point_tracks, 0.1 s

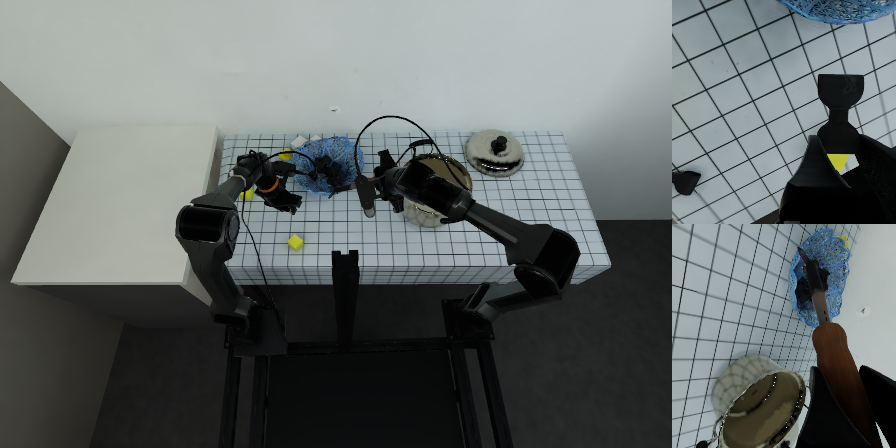R 110 -105 861, -20 -13 97, -29 -94 -18, 30. L -144 -47 1037, 26 41 88, 89 26 -38, 33. Camera 1008, -2 -46 -89
0: (398.8, 181.9, 0.745)
1: (383.1, 191.1, 0.866)
2: (377.8, 171.7, 0.857)
10: (270.5, 188.3, 0.932)
11: (295.1, 210.5, 1.027)
12: (280.3, 206.2, 1.048)

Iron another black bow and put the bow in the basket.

0: (390.5, 171.5, 0.757)
1: (373.7, 176.5, 0.875)
2: (371.5, 168.8, 0.871)
10: (281.2, 183.3, 0.931)
11: (301.0, 205.3, 1.030)
12: (295.3, 203.9, 1.039)
